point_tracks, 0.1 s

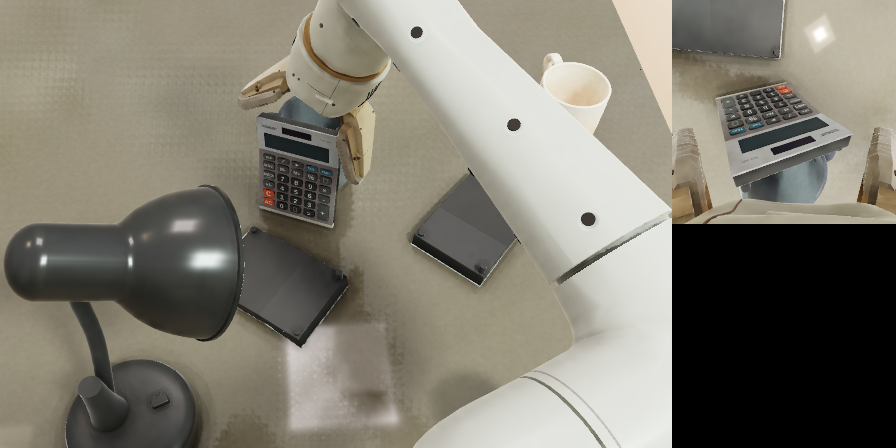R -40 -93 746, -34 45 82, -82 -57 -3, 136. Camera 671, 0 -59 -81
0: (336.9, 71.6, 0.647)
1: (357.8, 180.2, 0.748)
2: (242.8, 100.7, 0.744)

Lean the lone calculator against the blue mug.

0: (367.0, 64.7, 0.637)
1: (384.5, 170.6, 0.744)
2: (268.3, 89.2, 0.735)
